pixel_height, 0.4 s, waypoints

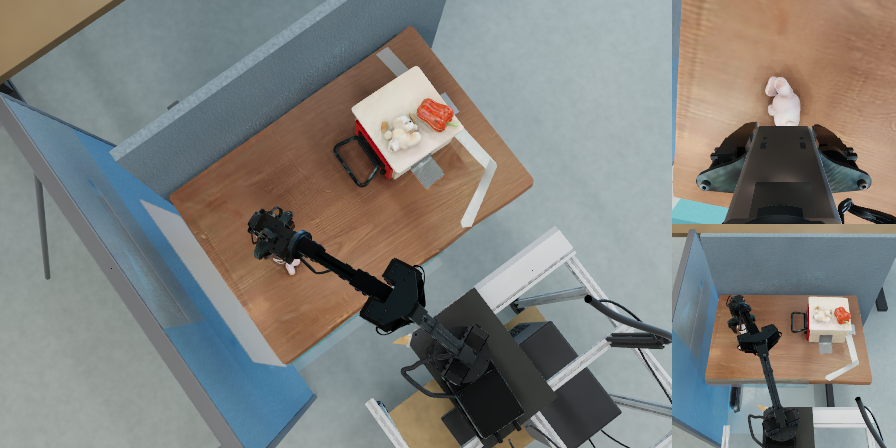R -123 1364 178, 0 100 -1, 60 1 80, 55. Camera 1416, -1 99 15, 100 1 0

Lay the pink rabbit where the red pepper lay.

R277240016500500500501
